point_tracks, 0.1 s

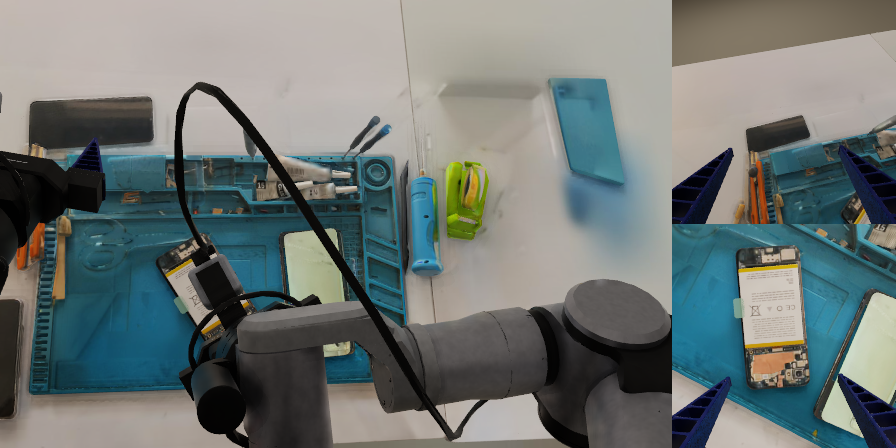R -107 128 800, -28 -5 96, 85 -48 23, 103. L -293 -88 668, 4 -62 78, 98 17 9, 103. Camera 861, 10 -28 -96
0: (263.6, 356.7, 0.685)
1: (198.8, 359.8, 0.786)
2: (289.8, 306.2, 0.814)
10: (-15.2, 208.8, 0.574)
11: (102.3, 146.4, 0.673)
12: (-25.3, 123.7, 0.662)

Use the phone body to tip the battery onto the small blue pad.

0: (259.1, 358.1, 0.686)
1: (194.5, 363.3, 0.786)
2: (284.1, 306.2, 0.815)
